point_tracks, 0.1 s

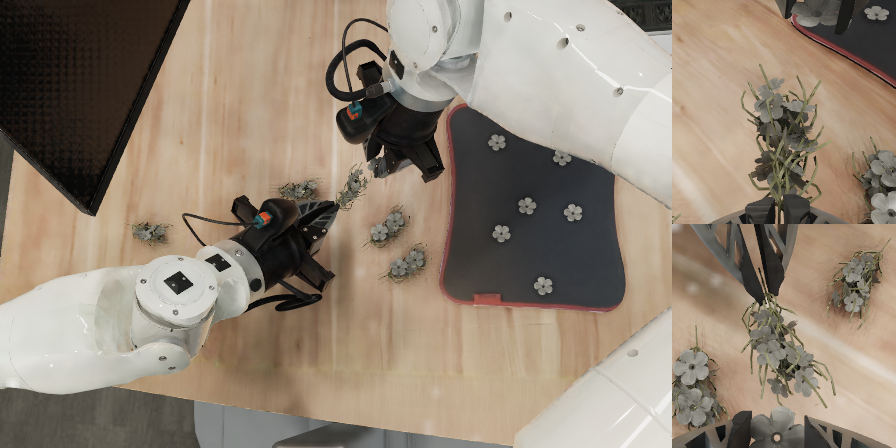R 53 -75 769, -21 43 88, -48 -83 29, 19. L -10 -15 807, 62 -42 66, 72 63 -28, 3. Camera 842, -17 -23 -96
0: (412.7, 99.6, 0.664)
1: (389.0, 173.5, 0.763)
2: (372.5, 147.1, 0.775)
10: (260.7, 255.0, 0.728)
11: (335.1, 217.6, 0.804)
12: (321.6, 205.8, 0.810)

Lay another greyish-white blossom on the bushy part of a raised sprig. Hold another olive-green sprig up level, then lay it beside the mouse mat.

0: (412.2, 98.1, 0.662)
1: (384.0, 165.6, 0.765)
2: (375.6, 152.1, 0.770)
10: (260.6, 255.1, 0.727)
11: (334.1, 216.8, 0.804)
12: (322.5, 206.8, 0.810)
